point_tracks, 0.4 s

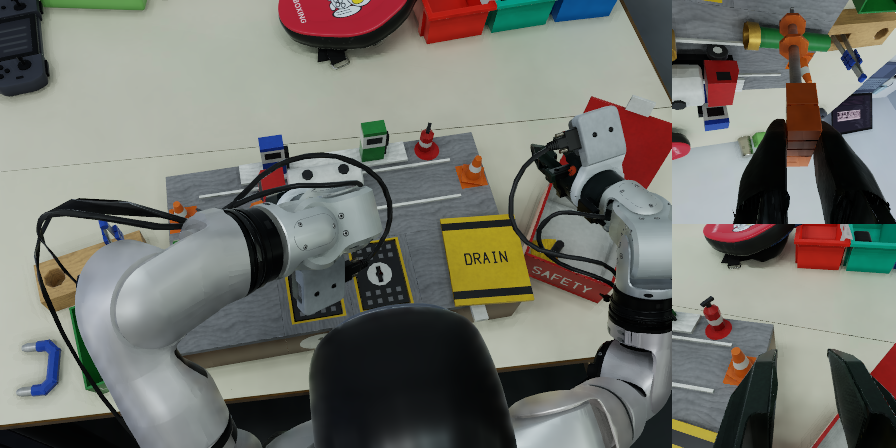R 266 -98 799, -31 -56 77, 94 -30 16, 28. L -77 0 691, -49 4 87, -82 31 -48, 13. Camera 849, 0 -47 -88
0: (609.0, 196.5, 0.706)
1: (530.9, 151.4, 0.795)
2: (565.3, 140.6, 0.802)
10: (315.8, 218.3, 0.587)
11: (251.4, 228.4, 0.683)
12: (278.0, 219.0, 0.699)

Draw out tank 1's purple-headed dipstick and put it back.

0: (609.0, 196.4, 0.706)
1: (530.6, 151.5, 0.795)
2: (565.7, 140.5, 0.803)
10: (325.4, 229.3, 0.588)
11: (282.8, 233.7, 0.698)
12: (299.9, 229.3, 0.705)
